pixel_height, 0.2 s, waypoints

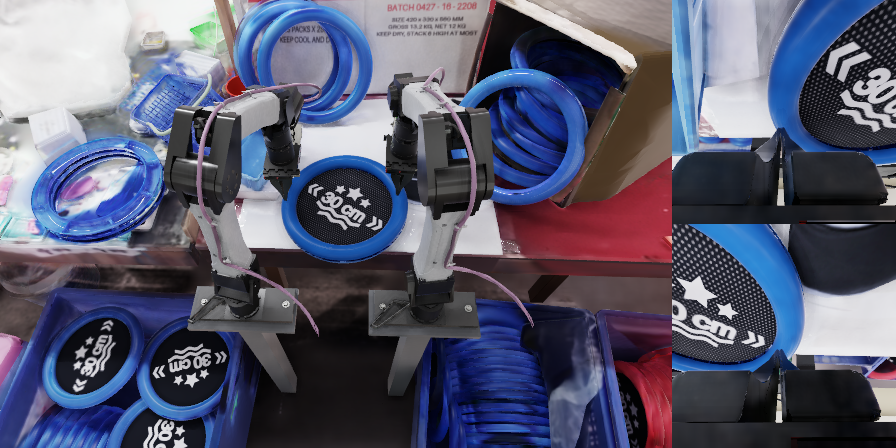R 110 773 588, -5 100 2, 99 6 -8, 0. L -150 792 594, 0 100 2, 100 0 -7, 0. Camera 853, -3 84 54, 100 4 0

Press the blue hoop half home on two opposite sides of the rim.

R401186082500499494500 L285184080508500499500
